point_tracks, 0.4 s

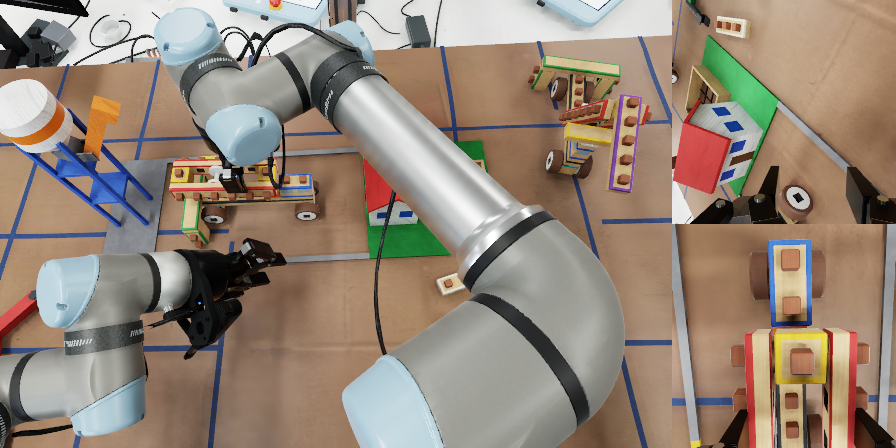R -172 -92 799, 2 42 91, 2 91 -42, 67. L -106 74 719, 62 1 78, -60 65 47, 47. Camera 828, -5 -41 -91
0: (227.0, 134.4, 0.691)
1: (244.7, 154.2, 0.818)
2: (241.1, 194.8, 0.781)
10: (210.4, 275.0, 0.625)
11: (261.4, 280.7, 0.734)
12: (282.8, 256.3, 0.703)

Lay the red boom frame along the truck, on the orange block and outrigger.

0: (225.1, 135.3, 0.695)
1: (242.5, 163.3, 0.814)
2: (241.0, 185.3, 0.795)
10: (210.5, 275.1, 0.625)
11: (261.5, 280.8, 0.734)
12: (282.8, 256.4, 0.703)
